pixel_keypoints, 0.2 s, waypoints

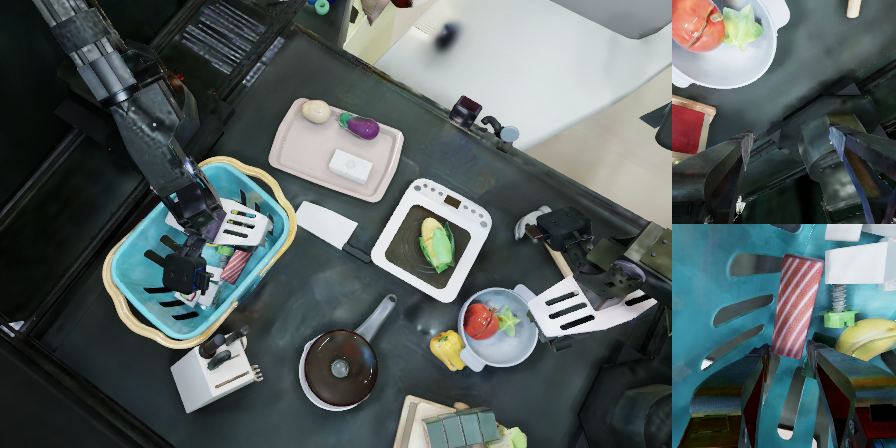R -145 29 719, 19 40 89, -93 -21 29, 26. L 314 138 578, 19 48 86, 93 -35 -2, 60. Camera 757, 0 -27 -96

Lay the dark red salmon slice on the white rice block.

R369464424414519439396513433 L772614500772642500710676500
